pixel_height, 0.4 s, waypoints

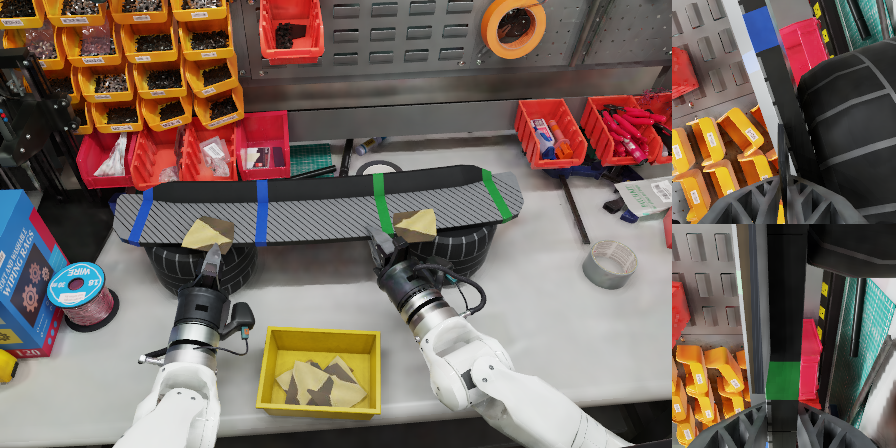R 54 703 584, -45 0 89, 0 100 0, 13. L -207 689 545, 1 -2 100, -31 95 3, 1. Camera 849, 0 76 66, 100 0 0

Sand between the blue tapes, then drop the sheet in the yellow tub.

R367236147500500500490 L134249158500497500499
